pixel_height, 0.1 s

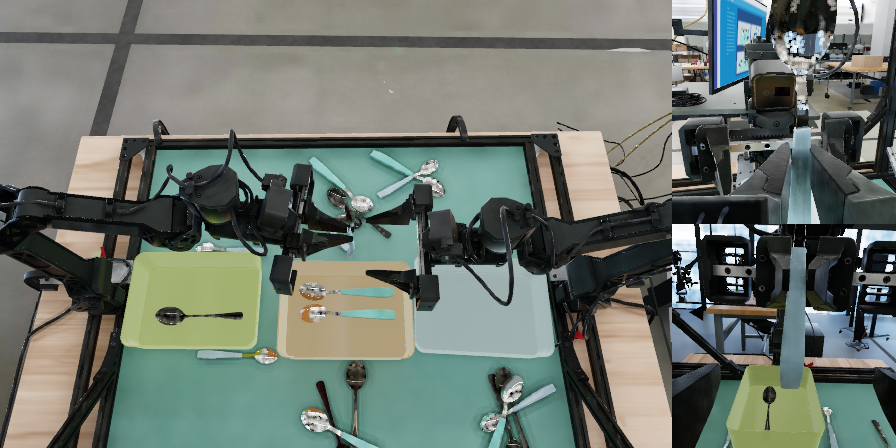R 41 718 291, -100 0 1, 1 0 100, 80. L -1 673 291, 99 -1 -15, -15 -1 -99, 9. Camera 1016, -2 91 42, 100 2 0

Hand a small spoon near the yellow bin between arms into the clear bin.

R373246298499500500460 L345235343500500500491
